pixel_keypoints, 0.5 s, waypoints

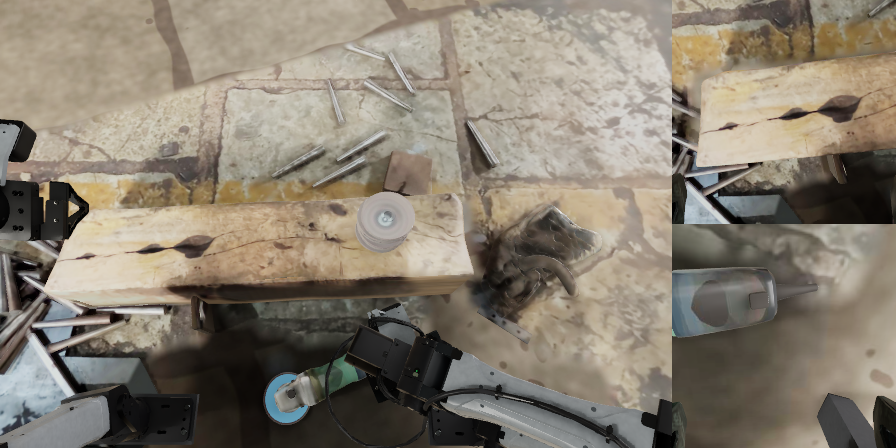R 121 248 717, 6 25 97, 92 -39 4, 90. L -385 -24 525, -1 -9 100, 100 6 2, 98. Camera 934, 2 -36 -93

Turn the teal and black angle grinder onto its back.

R566767504533757509567686508 L128486483249480488156476485
